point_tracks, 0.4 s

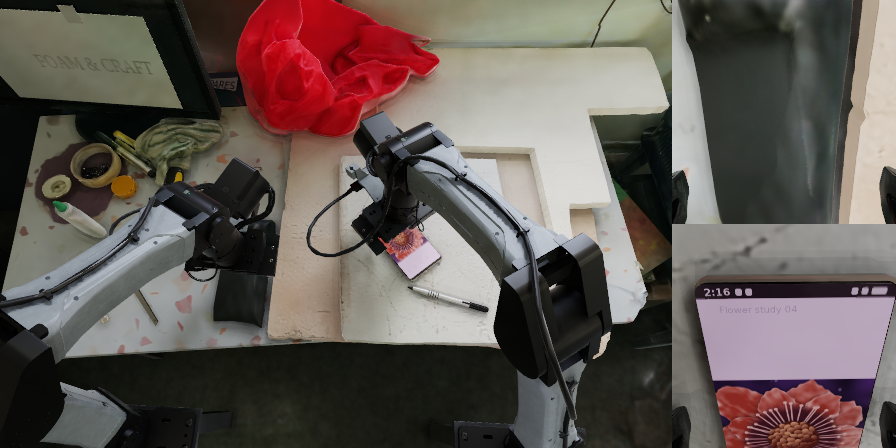R 101 11 788, 2 41 91, 80 -56 23, 93. L -160 63 769, 4 31 95, 100 6 -6, 96. Camera 805, 0 -37 -93
0: (401.6, 198.5, 0.678)
1: (368.7, 248.8, 0.775)
2: (418.7, 212.4, 0.801)
10: (221.6, 242.4, 0.655)
11: (275.4, 263.5, 0.766)
12: (208.1, 259.1, 0.773)

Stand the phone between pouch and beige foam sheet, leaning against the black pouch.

0: (401.4, 200.0, 0.689)
1: (367.5, 248.2, 0.787)
2: (417.4, 212.6, 0.813)
